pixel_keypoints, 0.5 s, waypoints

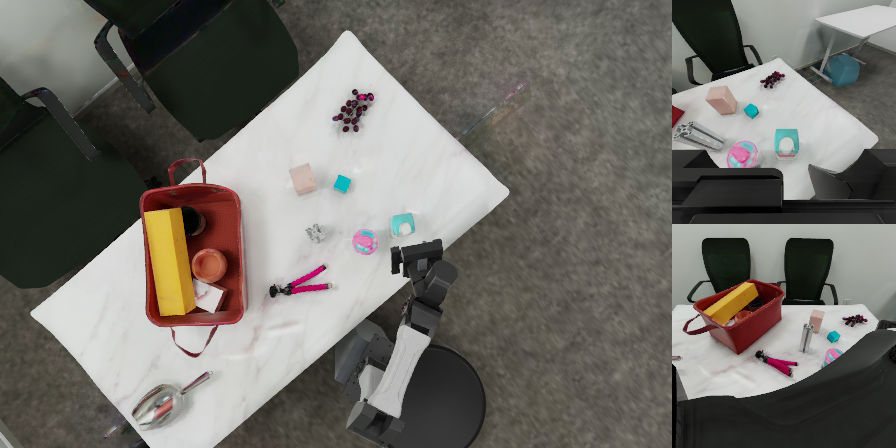R 189 62 1366, -15 -75 64, 98 -18 2, 72. Camera 1545, 0 -6 -100

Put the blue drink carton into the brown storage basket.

R582564542553516540587505540
